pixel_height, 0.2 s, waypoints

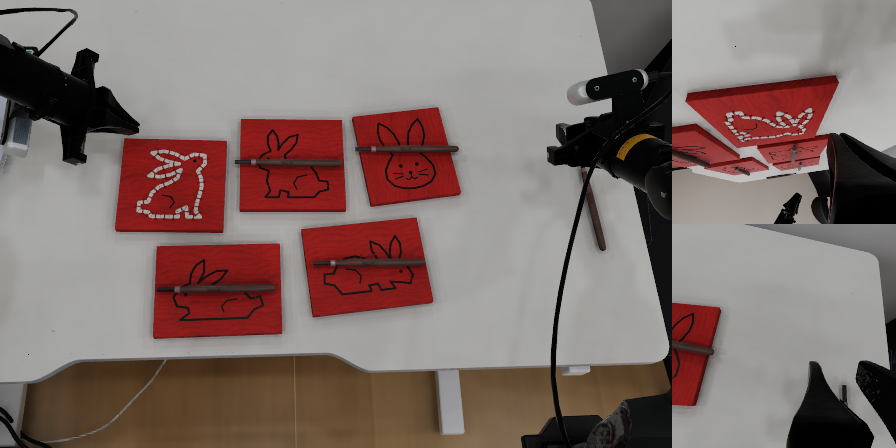R 389 747 447, -11 72 68, 97 -9 25, 34. L -202 787 441, 61 79 8, 0 -10 99, 0. Camera 851, 8 92 37, 100 -9 0

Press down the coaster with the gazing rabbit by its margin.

R605153086499505503501 L126127065500500500500
